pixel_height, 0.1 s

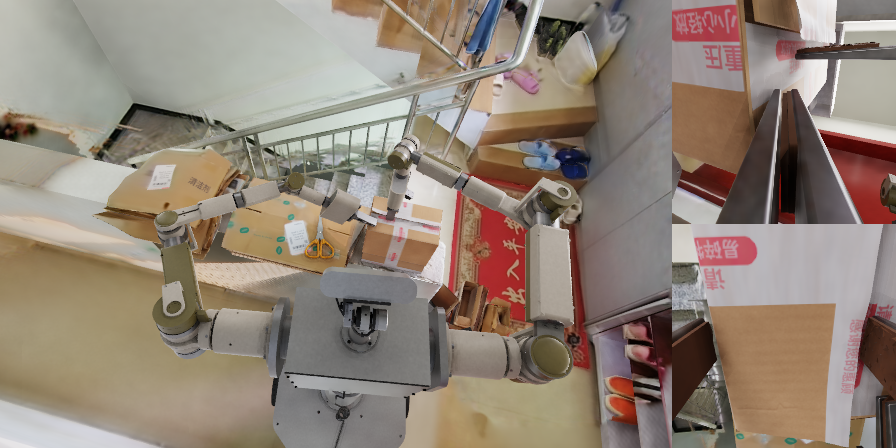R 218 1096 667, -2 100 -9, -23 -9 -97, 84. L 147 1094 606, 90 37 -21, 36 -93 -8, 0. Camera 1360, 2 88 48, 100 -2 0

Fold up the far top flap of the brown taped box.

R392207261500500500499
